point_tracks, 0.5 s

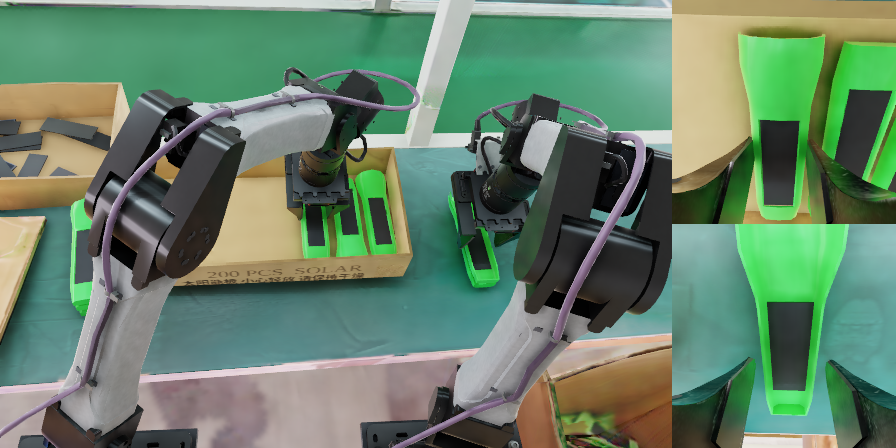R 229 23 832, -12 33 94, 99 -3 13, 57. L -35 -22 827, -14 27 95, 99 -3 15, 40. Camera 718, 9 -56 -82
0: (511.5, 211.7, 0.720)
1: (456.1, 239.1, 0.827)
2: (502.0, 237.6, 0.837)
10: (322.0, 184.9, 0.713)
11: (332.3, 209.9, 0.832)
12: (294.9, 210.7, 0.823)

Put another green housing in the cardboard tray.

0: (511.5, 211.6, 0.720)
1: (455.6, 238.9, 0.827)
2: (502.2, 237.4, 0.837)
10: (328.7, 183.6, 0.715)
11: (335.3, 208.9, 0.833)
12: (305.7, 209.8, 0.826)
